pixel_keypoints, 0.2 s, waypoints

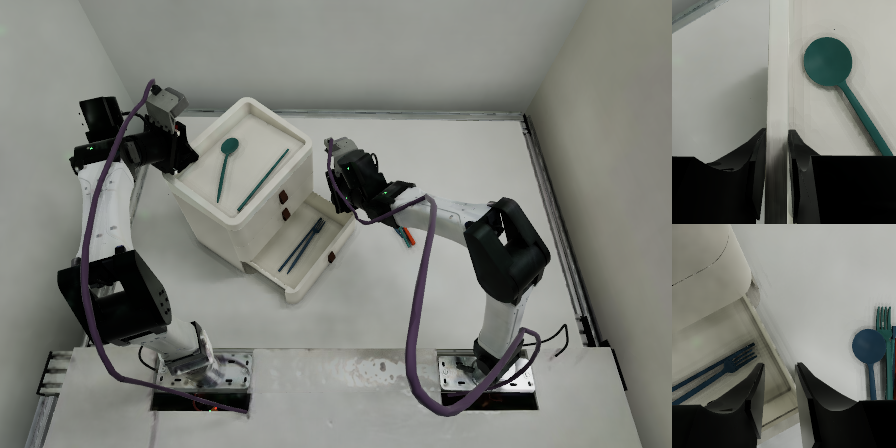R 8 -67 1017, -39 -26 88, 88 -39 28, 22. L -308 -152 887, 47 -35 81, 83 48 -28, 16. Camera 964, 2 -50 -87

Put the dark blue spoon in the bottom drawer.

R540460502509461505526448507 L307413499358396502352389498
